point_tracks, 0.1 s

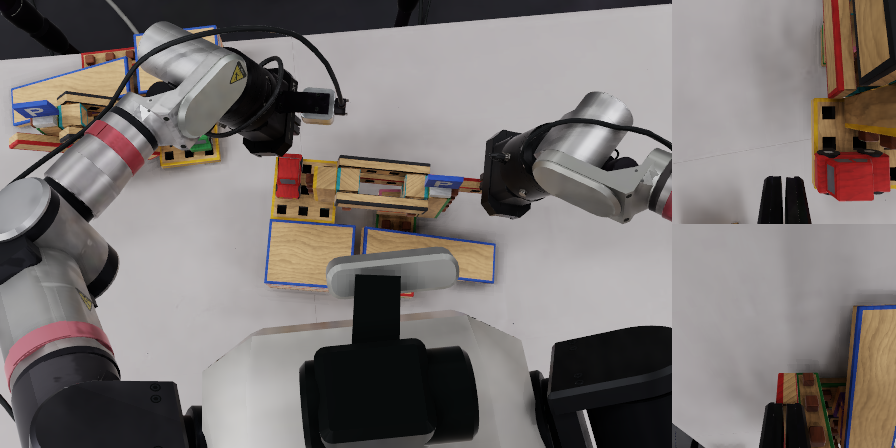R 221 -62 1133, -26 11 96, -12 98 -15, 0. L -67 -142 1107, 41 17 90, -7 99 -16, 0. Camera 1224, 0 -15 -99
0: (527.6, 166.8, 1.018)
1: (487.7, 175.3, 1.135)
2: (486.5, 188.6, 1.132)
10: (246.5, 98.4, 0.999)
11: (288.7, 131.8, 1.105)
12: (289.8, 118.3, 1.109)

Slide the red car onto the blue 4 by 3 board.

0: (526.9, 168.1, 1.023)
1: (487.1, 176.7, 1.139)
2: (485.9, 189.9, 1.136)
10: (246.5, 98.6, 0.999)
11: (288.7, 131.8, 1.106)
12: (289.8, 118.3, 1.109)
